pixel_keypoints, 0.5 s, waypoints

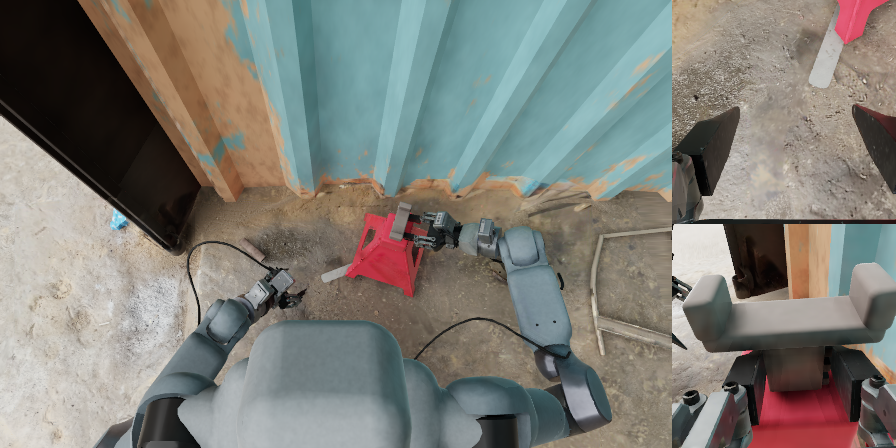R 157 3 1324, -89 -17 42, 32 -90 30, 39. L -108 152 1436, 45 -22 86, 68 71 -18, 72. Camera 1537, 0 -30 -95

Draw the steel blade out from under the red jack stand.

R609509490561500493564489483 L450590530482596528467561529
